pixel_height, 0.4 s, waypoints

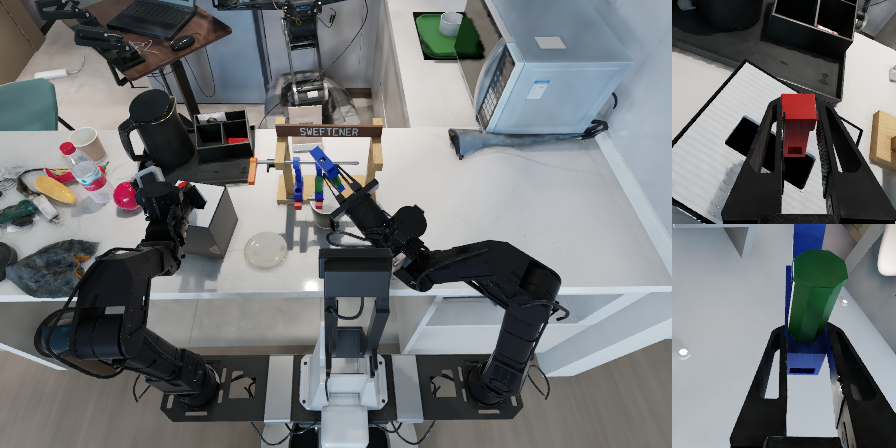R 2 552 477, -62 -29 73, -78 35 -52, 21. L -342 687 547, -17 35 92, 91 -29 28, 18. Camera 904, 1 84 55, 100 -1 0

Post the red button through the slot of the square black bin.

R333173352500500500479 L182189214500500500494
